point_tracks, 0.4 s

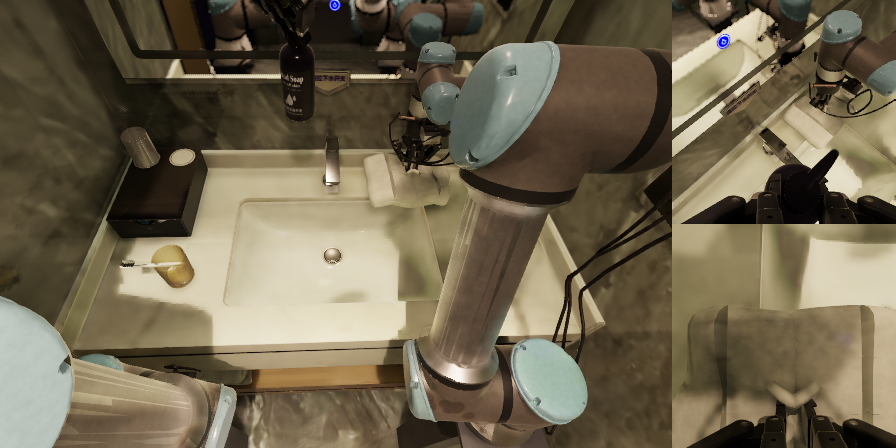R 211 -158 967, -2 66 75, -100 4 -7, 17. L -64 -303 553, 27 29 92, 73 56 -39, 28. Camera 763, 3 -60 -80
0: (420.1, 130.5, 0.877)
1: (417.7, 167.3, 0.968)
2: (404.8, 167.7, 0.966)
10: (260.9, -39.4, 0.443)
11: (306.5, 40.0, 0.544)
12: (285.6, 29.5, 0.562)

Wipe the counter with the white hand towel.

0: (432.8, 130.9, 0.879)
1: (426.4, 167.8, 0.969)
2: (419.2, 168.0, 0.968)
10: (261.1, -39.4, 0.443)
11: (300.4, 36.9, 0.549)
12: (291.6, 32.5, 0.557)
